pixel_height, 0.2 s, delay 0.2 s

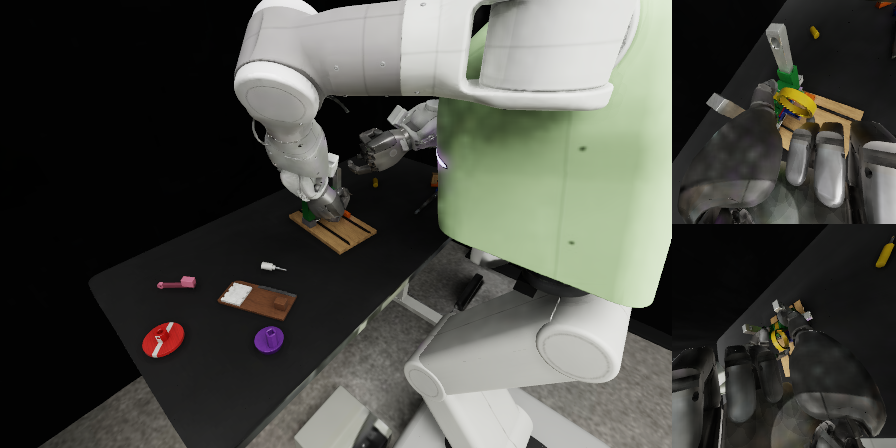R 54 352 820, -70 32 64, 65 -8 75, 28, tips -46 -77 197, -43 -113 197, -24 -79 96, -4 -83 91, 16 -88 80. L -4 456 780, 36 30 88, 42 80 -44, 74, tips -54 53 200, -54 141 200, -25 76 99, -5 79 94, 14 82 85. Camera 564, 0 57 82, 100 0 0

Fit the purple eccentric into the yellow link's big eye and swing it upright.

R355159212500500500502t500500500i500501500 L332200114500500500503t500500500i500500500r500500500
